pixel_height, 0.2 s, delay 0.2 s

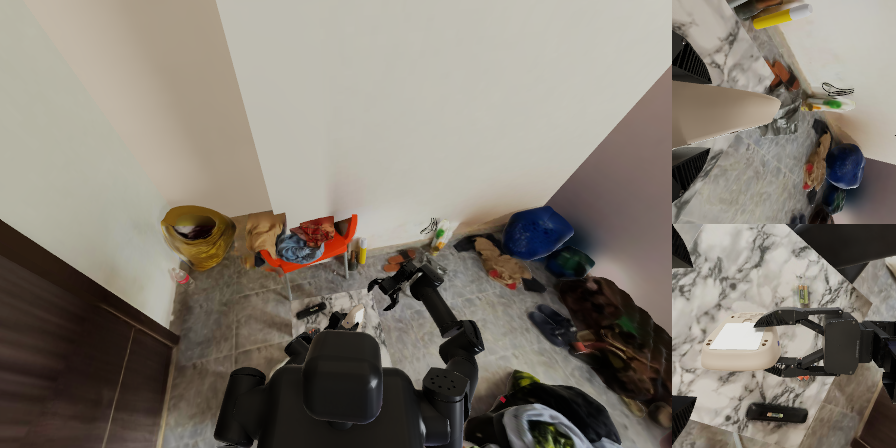R 182 1141 475, -48 84 -25, -62 -12 77, 94. L 84 1258 435, 62 52 59, 72 -10 -68, 54. Camera 1403, 0 77 63, 100 -1 0

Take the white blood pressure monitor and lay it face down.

R380301273500500498500 L352318140464469465459
